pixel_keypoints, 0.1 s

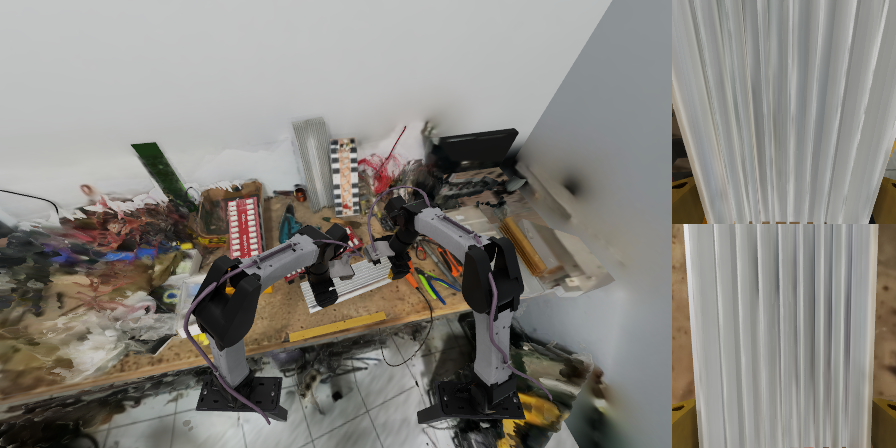R 154 129 889, -31 68 67, -37 -73 57, 79. L -45 193 839, 1 62 78, 38 72 -58, 79. Camera 866, 0 -62 -78

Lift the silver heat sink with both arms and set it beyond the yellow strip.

R556520468544569488534541466 L470563465478606487470574464
